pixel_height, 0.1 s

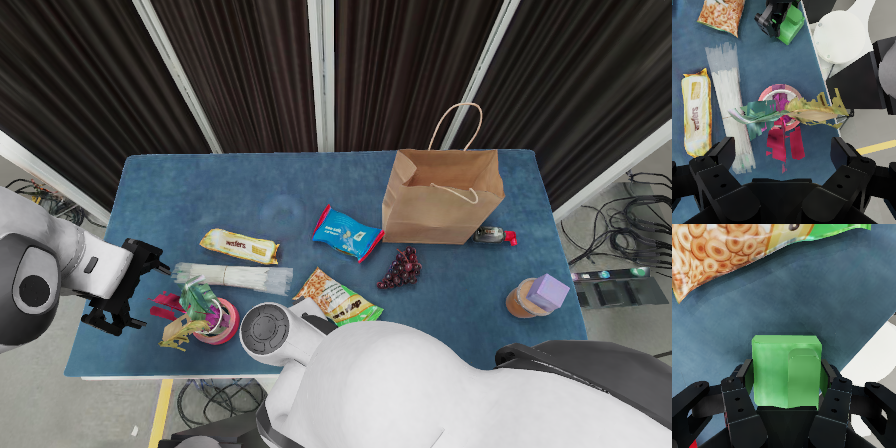R -108 838 77, -1 100 2, 61 2 -79, 56. L -326 618 140, 20 98 -6, -28 0 -96, 85. Camera 869, -1 91 41, 100 1 0

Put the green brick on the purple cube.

R292347022498501499460 L153297251500500500501
